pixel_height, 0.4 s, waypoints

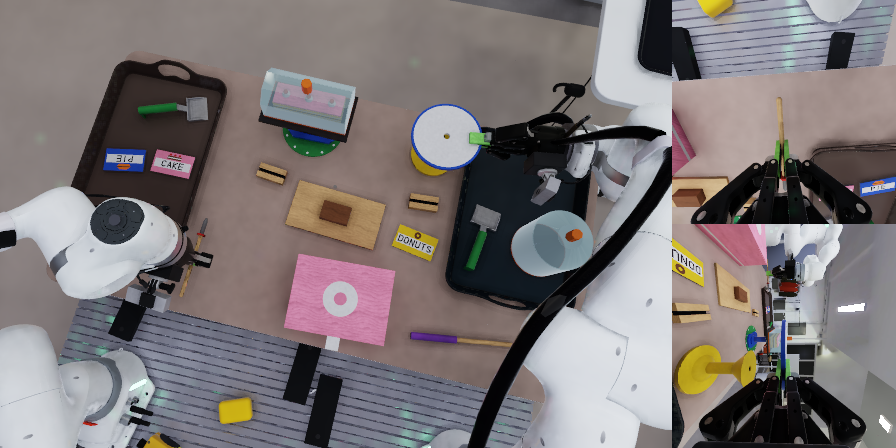R 274 854 364, -99 3 10, -3 -100 1, 8. L -307 973 143, 0 100 0, -97 0 25, 7. Camera 1048, 0 98 22, 100 0 0

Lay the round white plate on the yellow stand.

R474134163500499501492 L192259075500500500493
